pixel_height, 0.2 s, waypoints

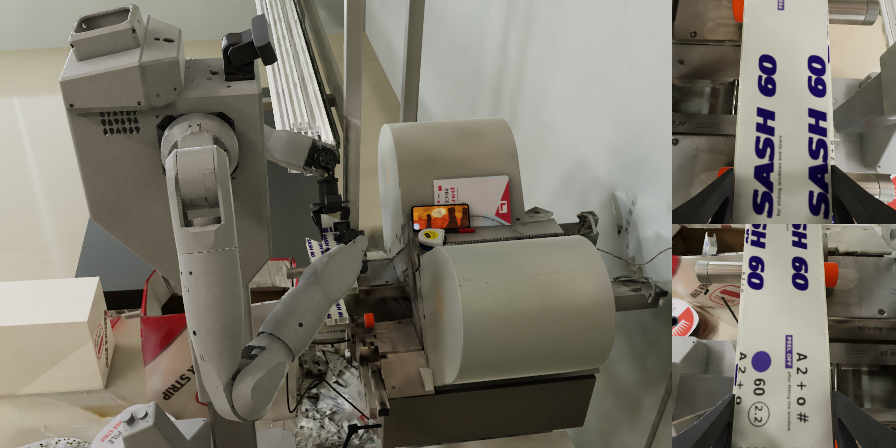R 15 1175 1514, -11 78 62, 98 1 17, 58. L -10 1182 1673, 9 79 -61, -99 -1 -17, 56. Camera 1340, 0 56 83, 100 0 0

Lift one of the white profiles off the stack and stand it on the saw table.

R345269165499501500527 L335236158501500493459
